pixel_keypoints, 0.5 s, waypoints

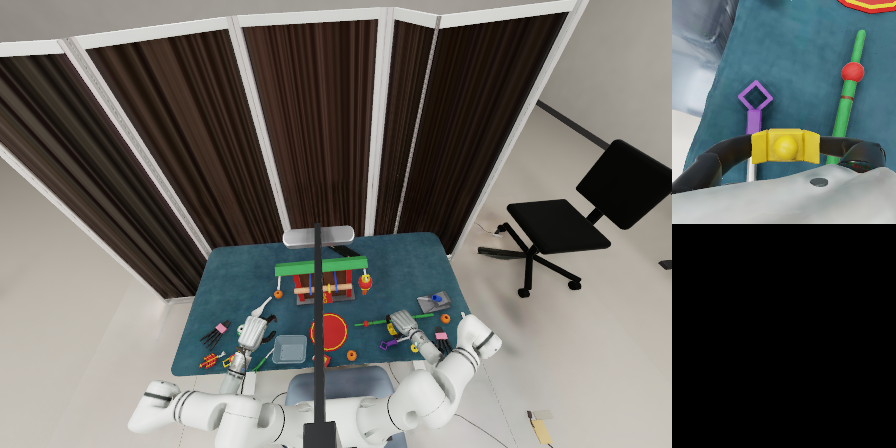R 247 465 1152, -35 69 63, -35 -72 60, 45, tips 1 98 118, -9 133 138, -14 82 80, -29 82 69, -48 84 66. L -235 394 1001, 65 16 74, 11 -99 11, 31, tips -4 96 113, 14 121 137, 14 82 76, 29 81 63, 47 85 58. Camera 1255, -4 -69 -73

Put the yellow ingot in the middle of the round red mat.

R520631546514658548511653522t500500500 L411660500440641501438665499t500500500i500500500m500500500
